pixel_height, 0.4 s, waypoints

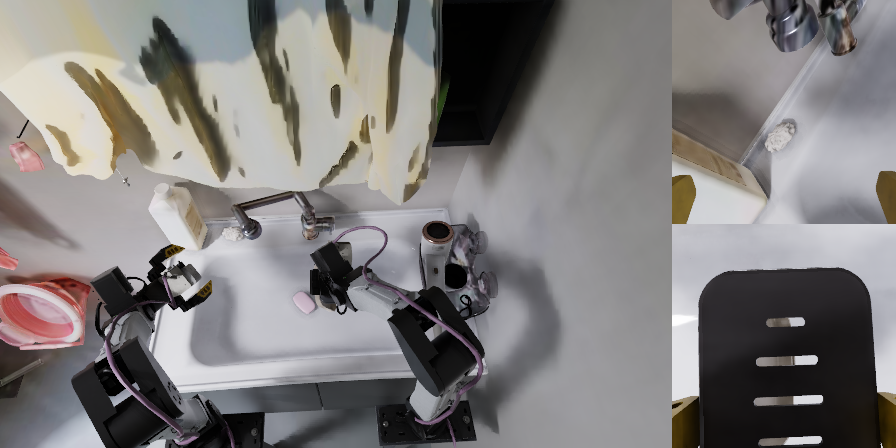R -7 934 428, -11 86 49, 99 9 6, 83. L -343 834 416, 51 34 79, 59 53 -61, 94. Camera 985, -1 84 54, 100 1 0

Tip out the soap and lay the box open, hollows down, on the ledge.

R362272100501501434477 L194268150500500500501
